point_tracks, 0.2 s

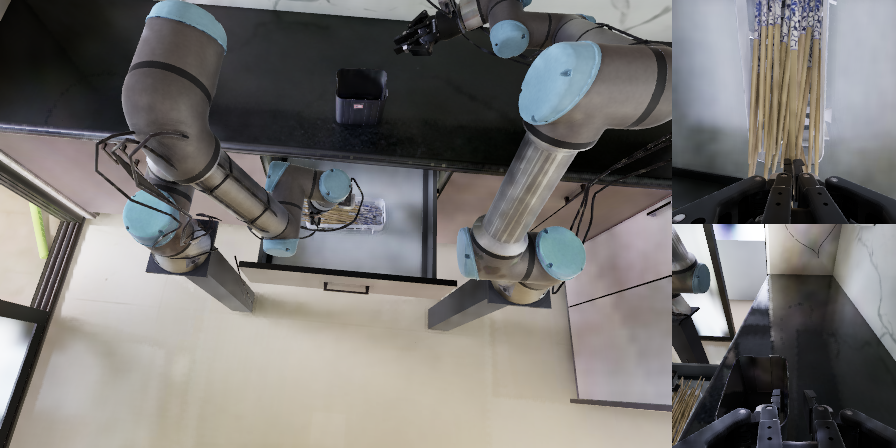R 170 -482 1092, -83 18 53, 3 -93 36, 26. L -72 -48 1230, -24 14 96, -8 98 -16, 4. Camera 1054, 2 -36 -93
0: (442.2, 25.9, 1.029)
1: (399.3, 51.8, 1.084)
2: (398.9, 38.8, 1.100)
10: (320.1, 200.4, 1.114)
11: (311.9, 212.1, 1.228)
12: (312.6, 204.3, 1.232)

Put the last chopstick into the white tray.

0: (442.2, 25.8, 1.029)
1: (399.3, 51.8, 1.084)
2: (398.9, 38.7, 1.100)
10: (322.0, 202.9, 1.131)
11: (312.4, 213.6, 1.244)
12: (313.0, 207.2, 1.247)
